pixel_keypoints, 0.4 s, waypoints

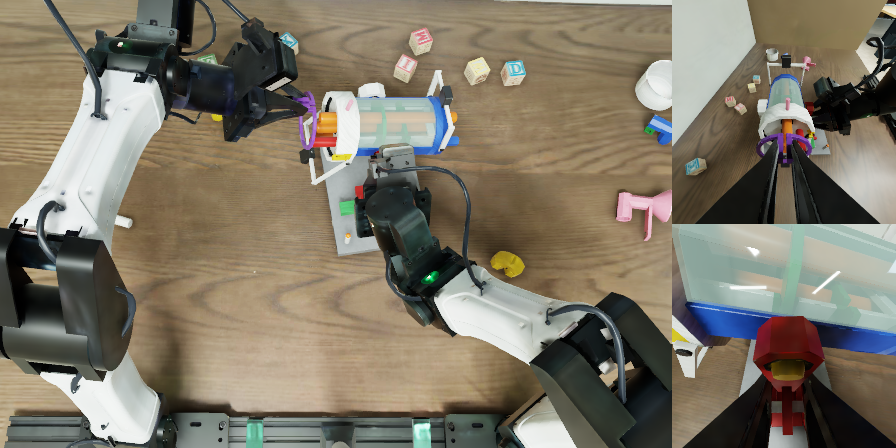R 65 -72 823, -14 -66 73, 99 -14 7, 27. L -50 -153 712, 85 4 53, 15 94 -31, 14. Camera 856, 4 -31 -95

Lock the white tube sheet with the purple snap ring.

R562509500538429501551426499 L377306509467340512465320505
